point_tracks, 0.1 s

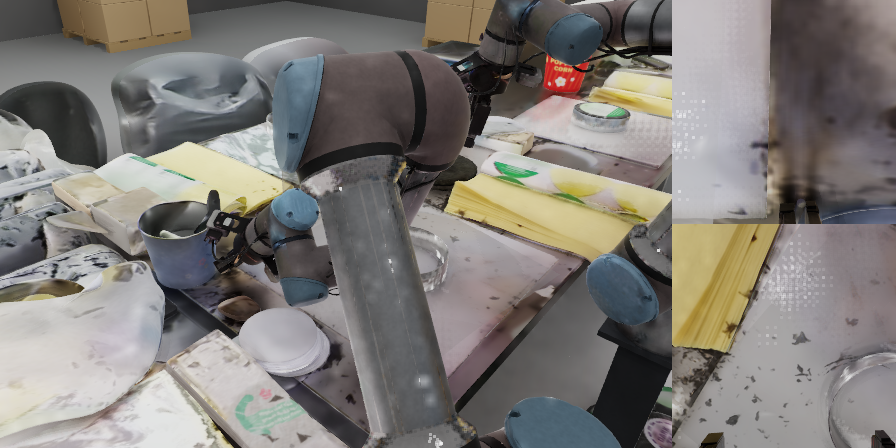R 269 -184 1086, -18 72 67, -20 64 -74, 87. L -234 88 1126, -55 37 75, -64 39 -66, 8. Camera 669, 1 -86 -52
0: (487.1, 82.6, 1.006)
1: (466.2, 122.2, 1.126)
2: (465.3, 148.7, 1.046)
10: (251.3, 246.3, 1.036)
11: (221.8, 268.0, 1.116)
12: (232.1, 262.2, 1.135)

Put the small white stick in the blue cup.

0: (487.1, 82.6, 1.006)
1: (466.2, 122.1, 1.126)
2: (465.3, 148.8, 1.046)
10: (250.8, 247.0, 1.038)
11: (223.1, 268.0, 1.121)
12: (230.5, 263.9, 1.134)
